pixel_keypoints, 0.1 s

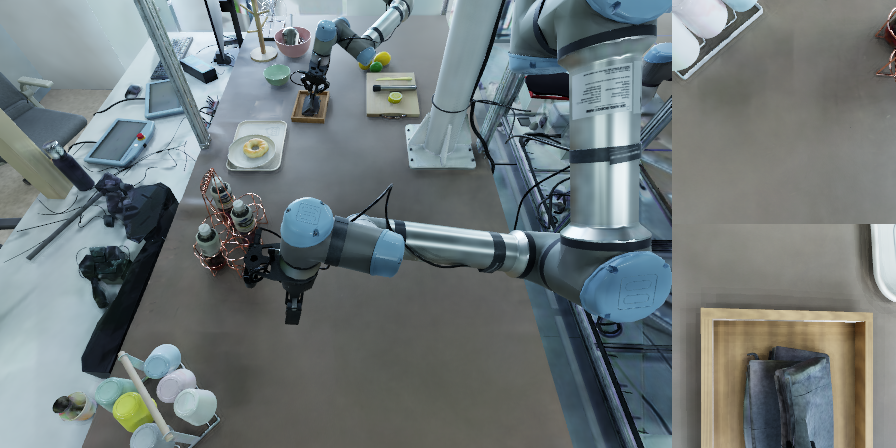R -108 -581 1570, -23 54 81, -97 -22 -13, 9. L -97 166 771, -18 56 81, 1 -82 57, 87. Camera 1009, -3 -58 -82

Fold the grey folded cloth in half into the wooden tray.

R482277504479312503475311504
